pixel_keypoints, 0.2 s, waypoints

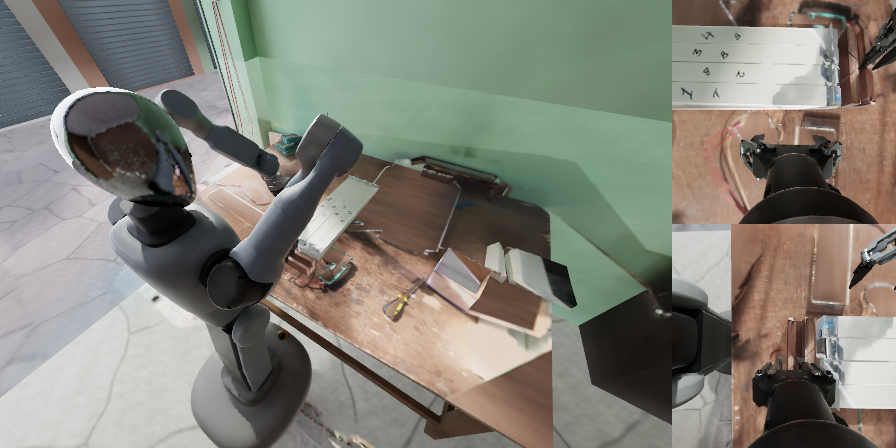R -201 149 1004, -11 63 77, 54 -61 58, 29. L -235 -25 1181, 18 76 62, -54 61 -59, 103. Camera 874, 0 -70 -72

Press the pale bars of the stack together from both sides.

R451523485448555481457540490 L446463500445504500461482500
